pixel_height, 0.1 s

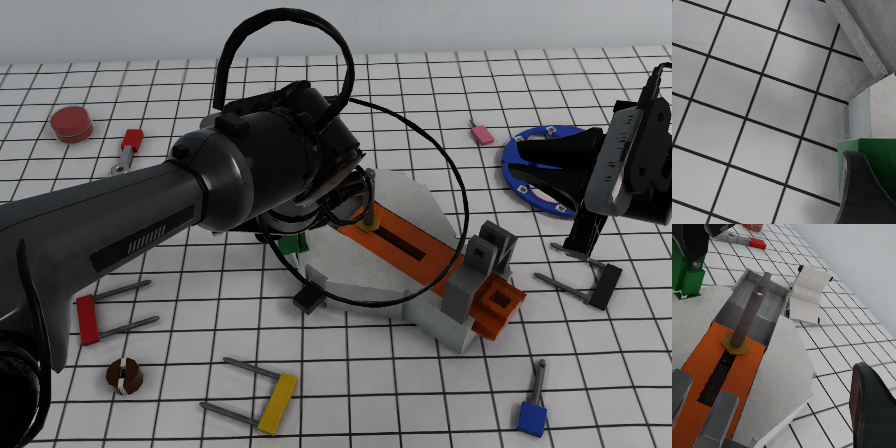R 166 398 396, -79 28 54, 41 -40 82, 15. L -64 470 398, -17 86 48, 94 -1 33, 22. Camera 581, -2 77 63, 100 2 0

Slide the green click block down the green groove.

R524164183500500500499 L282220105500500500494
